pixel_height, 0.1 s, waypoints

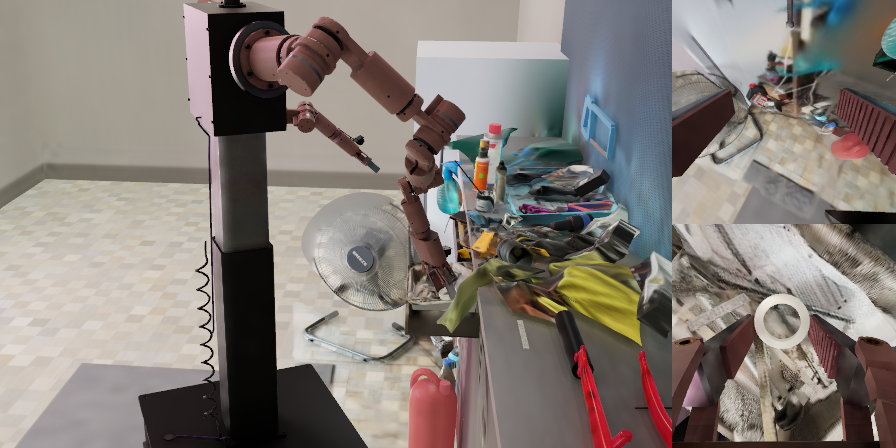R 288 885 1917, 37 91 18, 52 -3 -86, 47. L 125 754 2633, 68 67 30, 37 4 -93, 81. Base. Camera 928, 0 34 94, 100 0 0

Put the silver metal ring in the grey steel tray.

R446291041500499501490 L373167173500500500500 B500500500
